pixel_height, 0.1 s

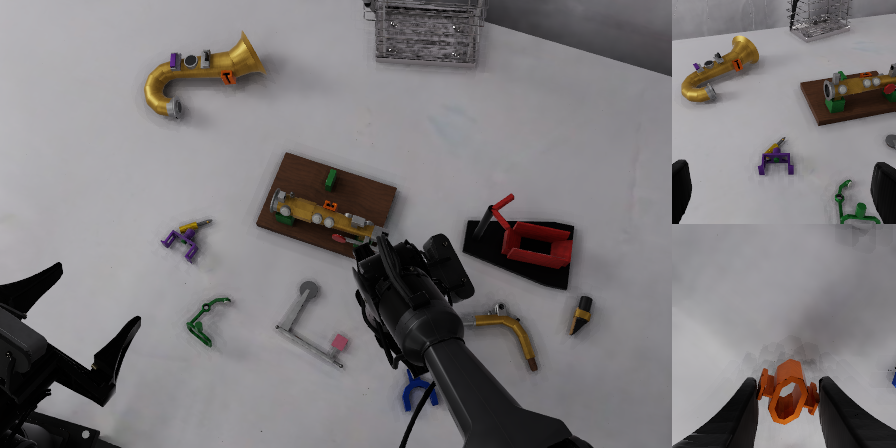R 67 869 193, 5 100 4, 41 2 -91, 31. L -260 732 180, 47 37 80, 85 6 -53, 98. Camera 899, 0 94 34, 100 0 0

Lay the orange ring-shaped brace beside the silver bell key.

R390323020499500501469
